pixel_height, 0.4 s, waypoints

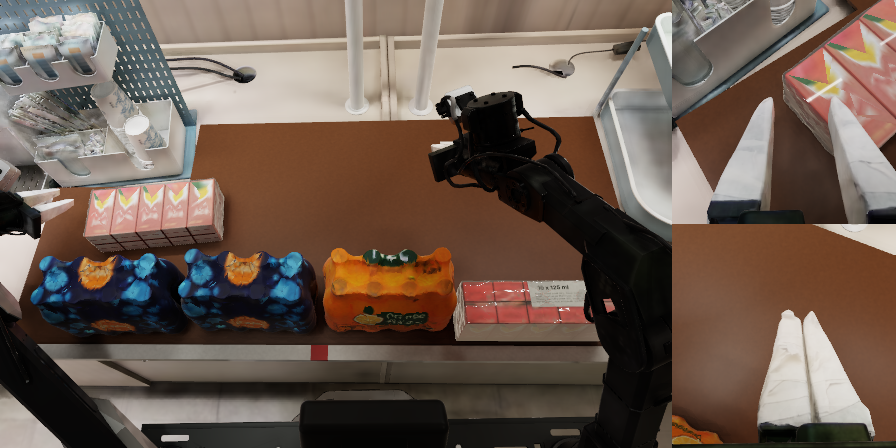R 133 674 501, -30 65 70, 92 1 39, 0. L -549 745 469, 46 57 68, 82 1 -57, 36. Camera 908, -5 88 47, 100 6 0

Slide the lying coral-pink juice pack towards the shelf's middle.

R440147234 L070209121499500500464
